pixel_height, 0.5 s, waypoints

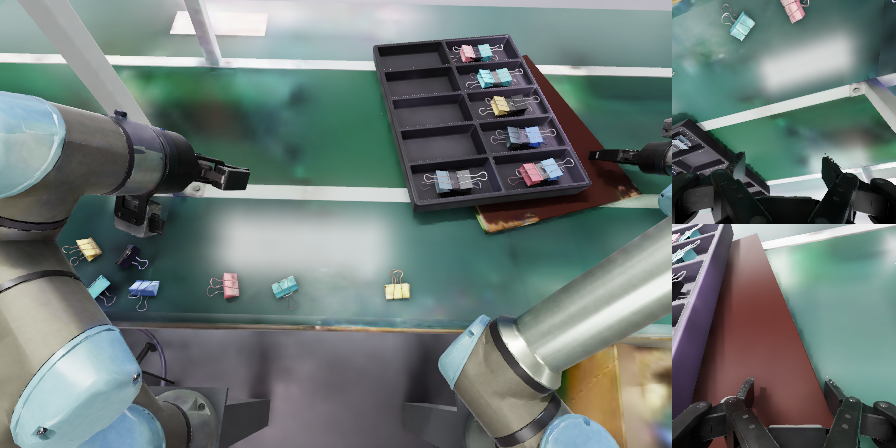R 731 728 567, -19 76 62, 98 21 4, 73. L -176 436 315, 21 82 53, -93 0 36, 80. Camera 748, 1 90 44, 100 -1 0

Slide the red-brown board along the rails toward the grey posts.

R588155024499503500499 L221168311500500500499
